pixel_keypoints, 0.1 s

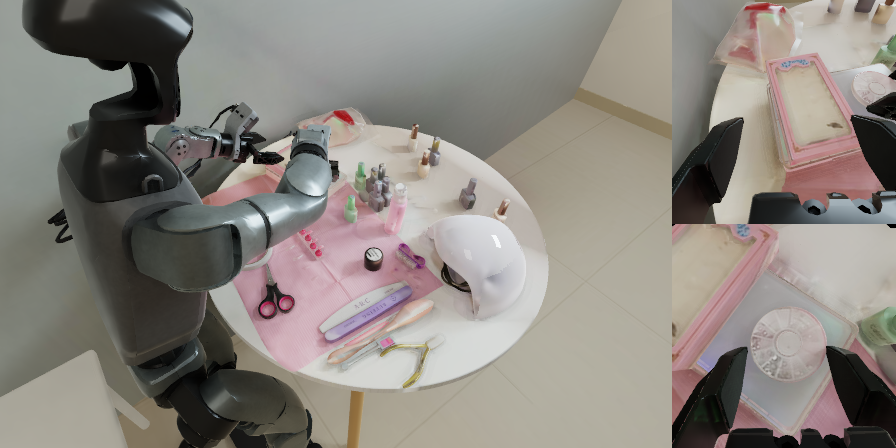R -36 -106 886, 8 8 99, 99 13 -9, 58. L -148 -169 898, 74 -5 68, 56 61 -56, 81. Camera 626, 0 -67 -74

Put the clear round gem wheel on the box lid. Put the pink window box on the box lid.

R476413502469429501500435501 L382374506444399498423363504
